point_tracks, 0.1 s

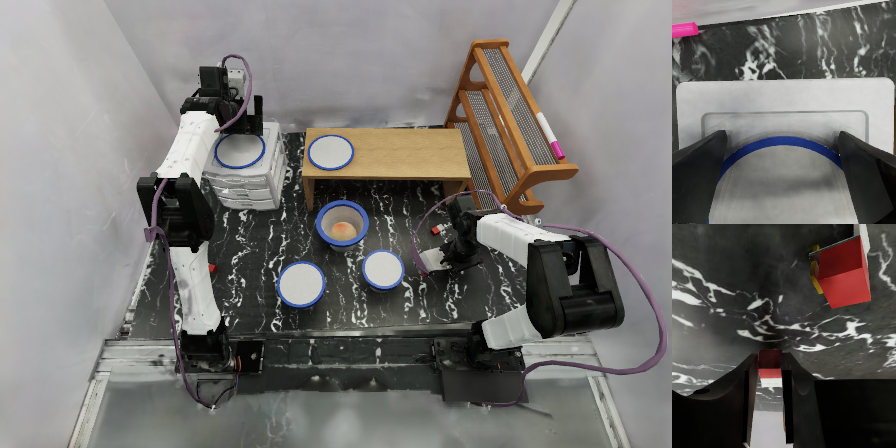R 345 102 885, 6 48 88, -36 -81 47, 18. L -260 -272 927, 7 -28 96, 100 5 -6, 88. Camera 846, -2 -51 -86
0: (477.1, 242.8, 0.780)
1: (466.9, 267.8, 0.877)
2: (459.3, 255.8, 0.894)
10: (228.0, 128.2, 0.812)
11: (263.0, 128.8, 0.924)
12: (225.8, 127.5, 0.930)

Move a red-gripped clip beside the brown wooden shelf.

0: (477.0, 242.7, 0.783)
1: (465.7, 264.5, 0.884)
2: (461.6, 258.3, 0.893)
10: (228.2, 128.2, 0.814)
11: (263.2, 129.1, 0.926)
12: (226.1, 127.7, 0.932)
